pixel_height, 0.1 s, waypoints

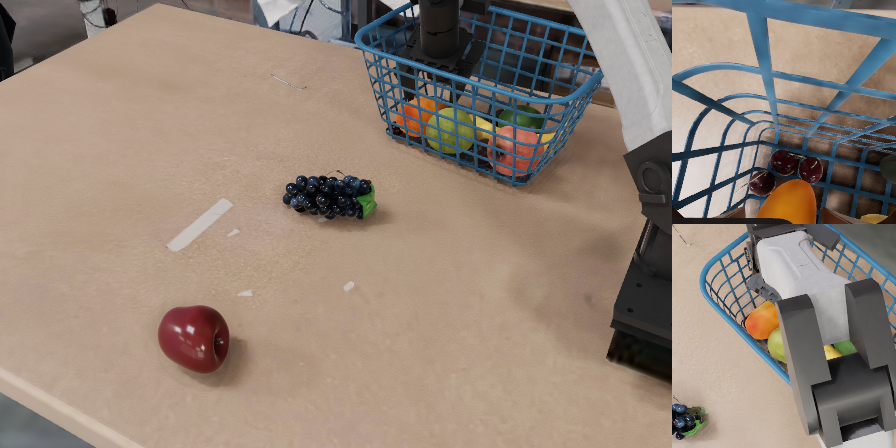R 146 562 1010, 13 92 36, 89 5 -46, 66. Camera 605, -1 63 78, 100 1 0

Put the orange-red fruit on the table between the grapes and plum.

R432106039500499501440
